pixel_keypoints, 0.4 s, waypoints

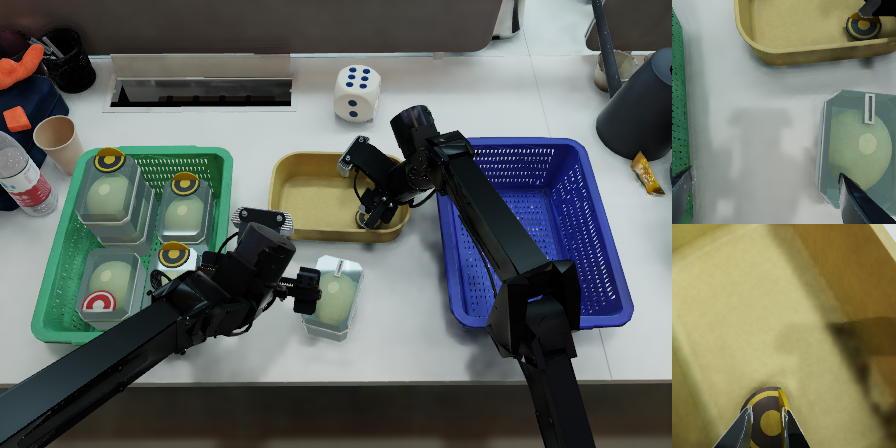R 55 -34 978, -48 27 84, 50 -70 51, 22. L -96 74 804, 10 -9 99, 98 15 -8, 88. Camera 872, 0 -51 -86

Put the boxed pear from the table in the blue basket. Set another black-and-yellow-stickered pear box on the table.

R575429482529478484541450486 L330515479400517485322505482
